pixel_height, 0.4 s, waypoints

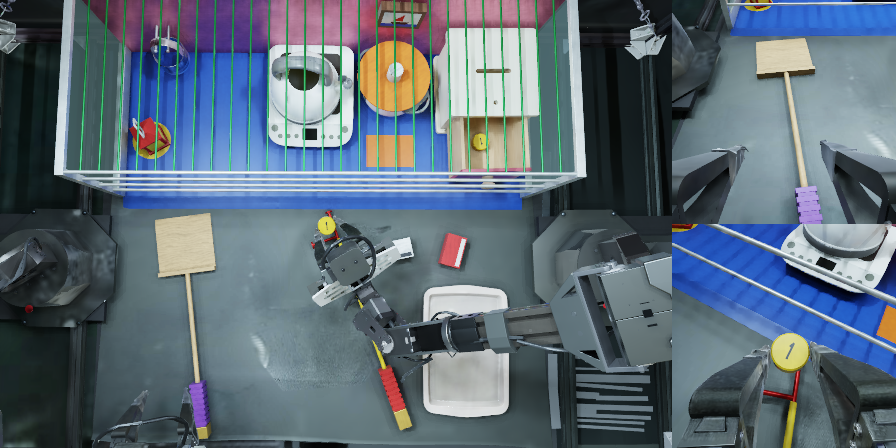R 0 782 66, -45 44 78, 85 -7 52, 29. L -248 741 -196, -3 58 81, 100 2 3, 53. Camera 853, 2 100 9, 100 -2 0

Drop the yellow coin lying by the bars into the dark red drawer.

R426215104527533513483 L166397112500500500501
